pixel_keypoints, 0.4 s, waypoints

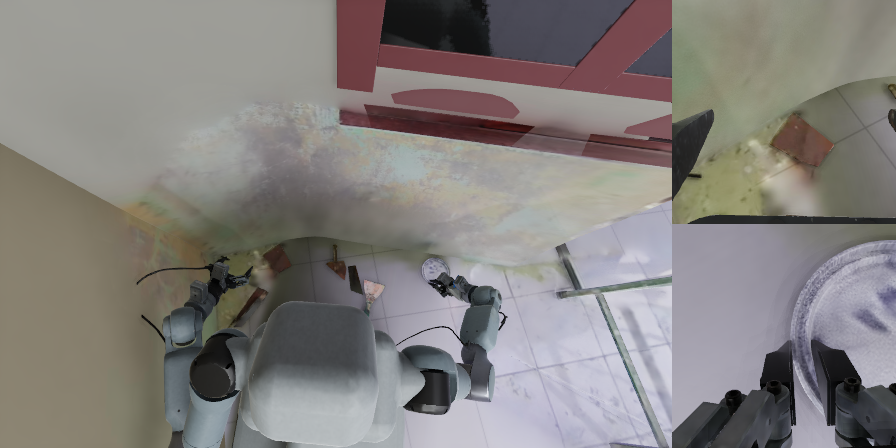R 433 268 1412, -42 -3 91, 64 -71 27, 13. L -341 133 1092, 27 -49 83, 95 30 -13, 101. Camera 1433, 1 -34 -94

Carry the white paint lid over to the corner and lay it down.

R616598436595591442597587440
